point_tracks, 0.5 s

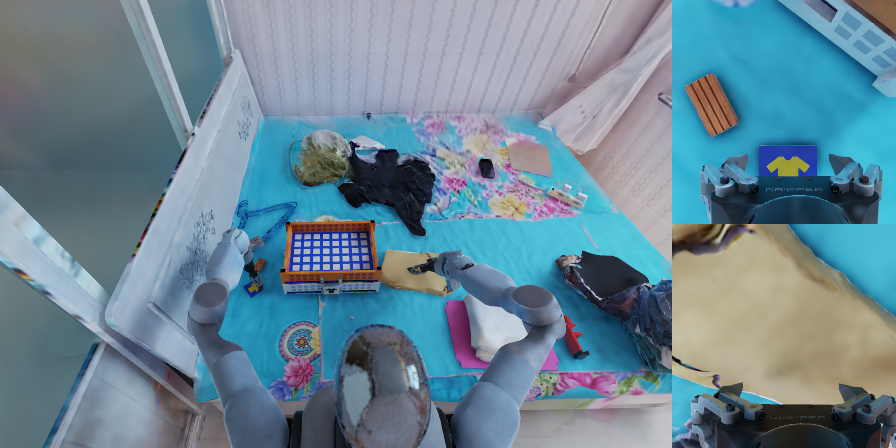R 359 181 1445, -28 8 96, -90 32 -29, 103. L -340 250 1403, 7 63 77, 62 57 -53, 88. Camera 1236, 0 -67 -74
0: (432.3, 266.0, 1.331)
1: (428.4, 259.9, 1.463)
2: (405.4, 269.8, 1.428)
10: (249.1, 267.3, 1.311)
11: (263.2, 290.6, 1.375)
12: (250.8, 273.9, 1.432)

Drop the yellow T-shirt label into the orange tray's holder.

0: (432.3, 265.9, 1.331)
1: (428.4, 259.9, 1.463)
2: (405.4, 269.9, 1.428)
10: (250.0, 269.8, 1.323)
11: (264.0, 292.9, 1.387)
12: (251.6, 276.2, 1.444)
